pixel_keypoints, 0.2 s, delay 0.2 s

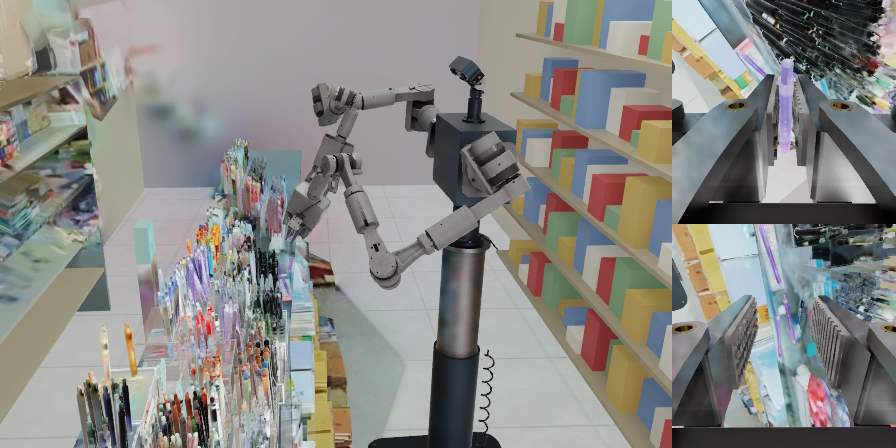R -63 -79 1979, -38 85 36, -92 -39 -3, 33. L -125 35 1833, -33 56 76, -79 -61 11, 8. Camera 912, 0 -94 -34

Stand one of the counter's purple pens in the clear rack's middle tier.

R494410499489468499471457499 L458477448436518438438527434
